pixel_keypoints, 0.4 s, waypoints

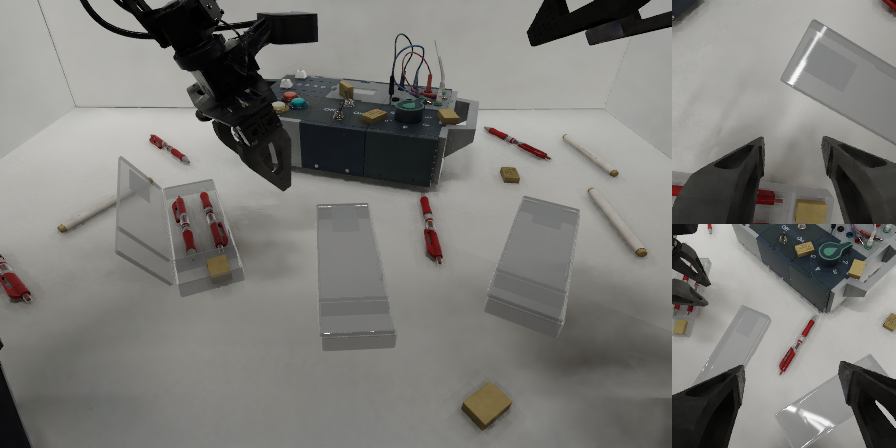R 174 -141 289, -41 21 89, 87 -22 45, 68. L -74 -62 448, 35 66 67, 51 46 -72, 39. Camera 312, 0 -81 -59

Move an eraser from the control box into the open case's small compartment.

R913074500700207500773208500 L502134668536287662507275631
